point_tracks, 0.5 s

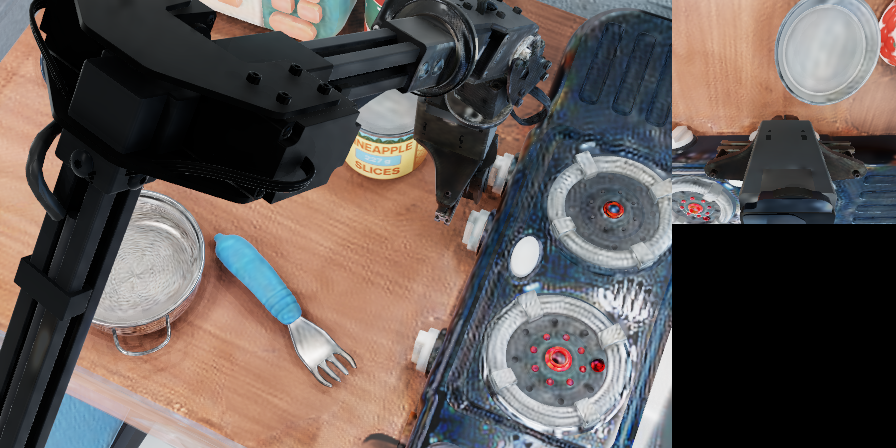R 86 -28 734, 0 46 89, 40 -82 42, 0. Camera 666, 0 -47 -88
0: (487.0, 78.3, 0.627)
1: (459.7, 193.8, 0.730)
2: (470.2, 169.8, 0.738)

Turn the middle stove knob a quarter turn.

0: (485.0, 97.6, 0.622)
1: (457.5, 211.7, 0.724)
2: (468.3, 187.6, 0.733)
